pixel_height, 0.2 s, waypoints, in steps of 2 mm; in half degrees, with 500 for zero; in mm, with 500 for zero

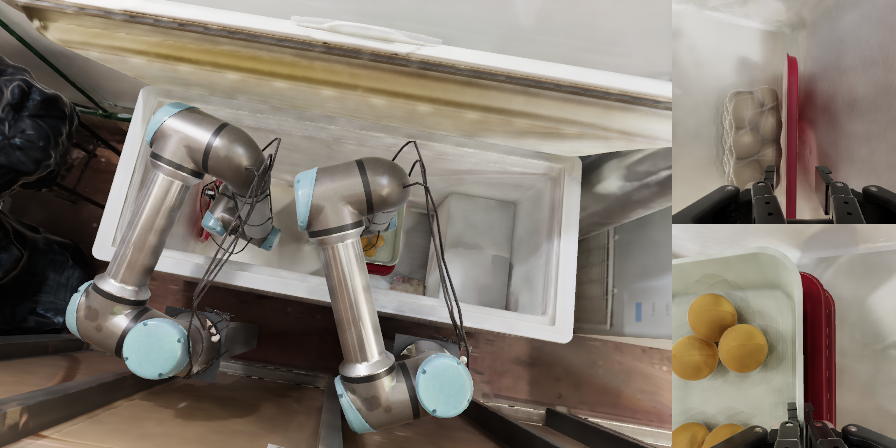R 46 1498 334, 29 96 -5, -94 30 15, 5. L -409 1492 410, -44 90 8, -88 -44 16, 37. Camera 1748, 0 98 21, 100 0 0

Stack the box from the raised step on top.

R349223123500500500495 L220201128500500500501
